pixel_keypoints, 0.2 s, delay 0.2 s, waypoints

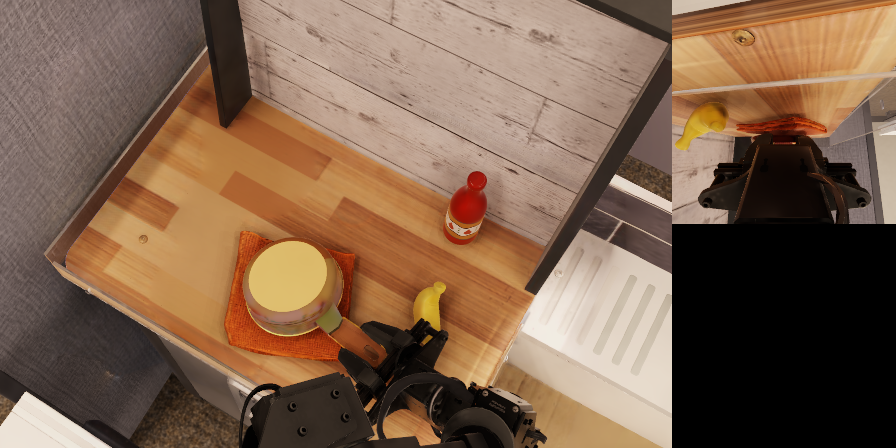R 25 107 751, -62 -31 72, -66 69 -28, 21. Camera 773, 0 -38 -92

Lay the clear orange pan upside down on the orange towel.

R631783508537680506522706514
